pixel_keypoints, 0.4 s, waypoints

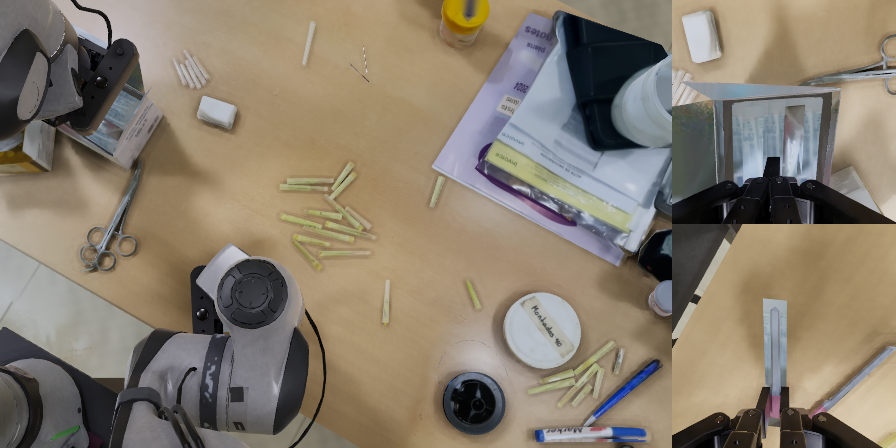R -81 137 1076, 0 19 98, -8 -98 19, 12. L -337 -168 1044, 0 19 98, -48 86 -17, 0. Camera 1095, 0 -20 -98

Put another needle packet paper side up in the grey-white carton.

R439635502445657502445635500 L226265503253327502261309502
